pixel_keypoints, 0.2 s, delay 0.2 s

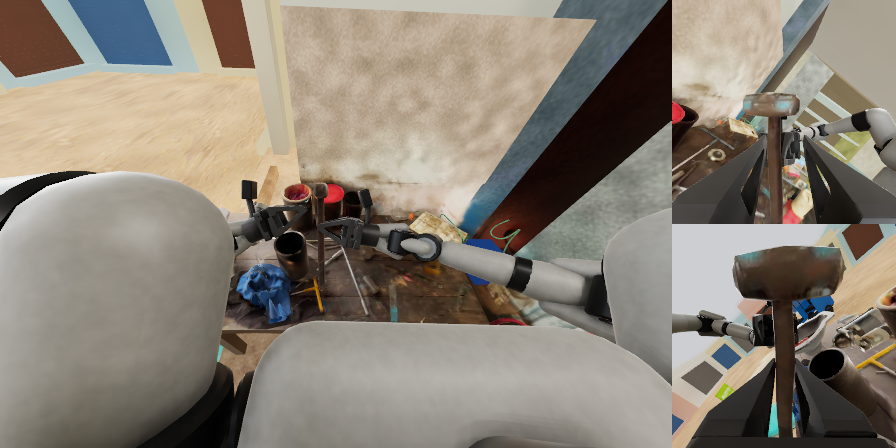R -32 8 495, -99 -16 -4, -2 -11 99, 23. L -81 -33 470, 92 -39 0, 5 14 -99, 43. Base. Camera 614, 3 -69 -73

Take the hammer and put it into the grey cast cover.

R534515494487505514487503469 L419509500464482492467479507 B500500500
